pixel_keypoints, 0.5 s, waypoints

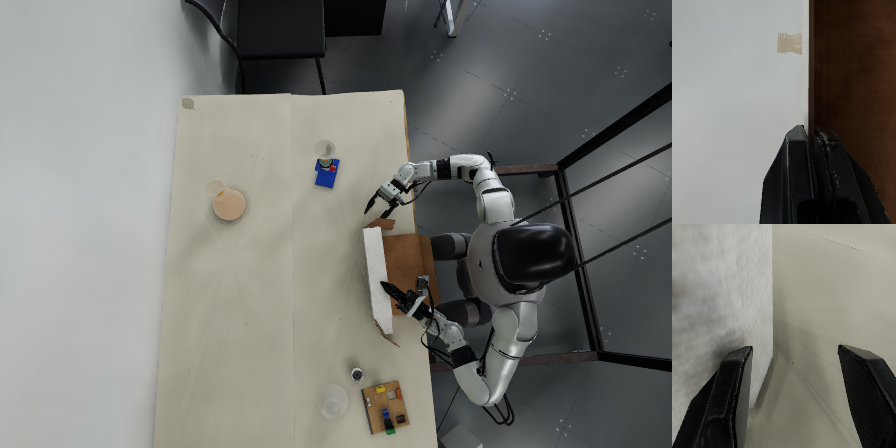R 112 -24 1124, -63 77 7, -75 -63 20, 42. L 132 166 1004, -80 -57 17, 3 25 97, 2. Camera 1143, 0 -25 -97

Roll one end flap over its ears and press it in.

R569456491555514488536493489 L584630501547591499547590507
